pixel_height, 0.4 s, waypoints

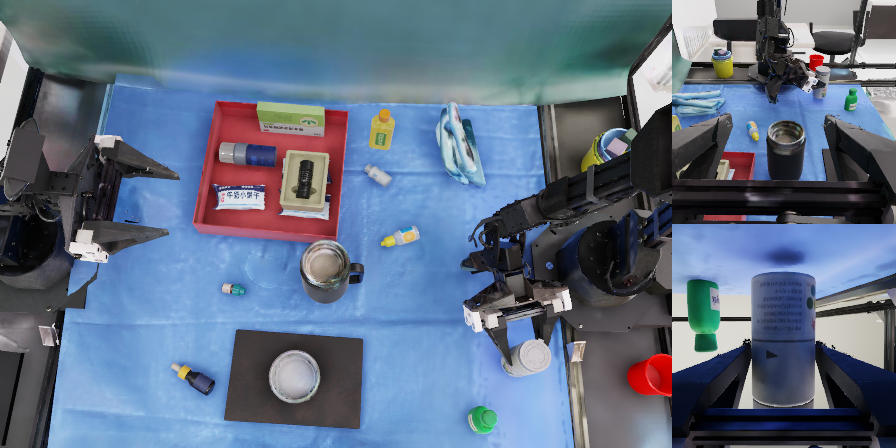R 297 874 119, 21 50 -84, 97 -1 23, 46. L -207 641 270, 100 6 -6, -6 1 -100, 69. Camera 942, 1 94 35, 100 -1 0

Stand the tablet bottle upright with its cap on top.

R524354065499500499454 L164203301
